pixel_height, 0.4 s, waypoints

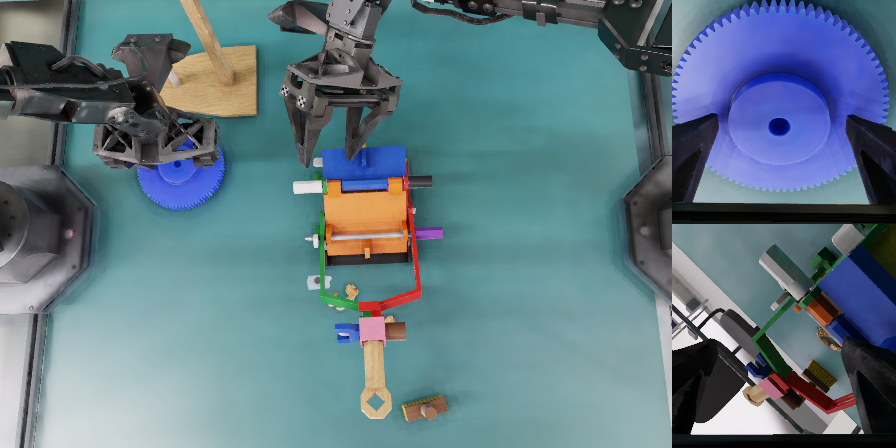R -41 675 244, -30 63 -71, 69 66 29, 70. L -258 761 265, 0 100 0, 100 0 1, 69. Camera 792, -4 97 22, 100 5 0

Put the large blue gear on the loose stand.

R328152117500500500501 L177162030501501500446
